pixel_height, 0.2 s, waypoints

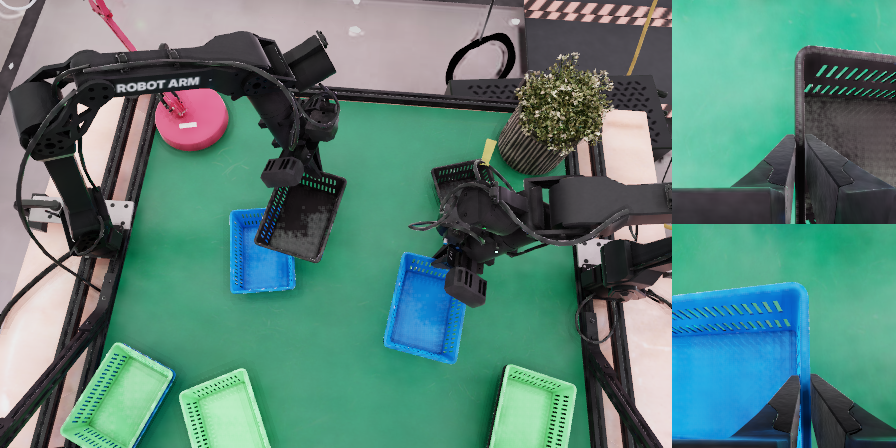R 170 751 205, -53 85 -8, 24 24 94, 5. L -30 739 359, 41 84 -35, -29 -24 -93, 5. Camera 878, 1 94 34, 100 -1 0

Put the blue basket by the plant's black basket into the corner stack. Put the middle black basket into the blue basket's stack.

R449268138500501500495 L301185144499501500495
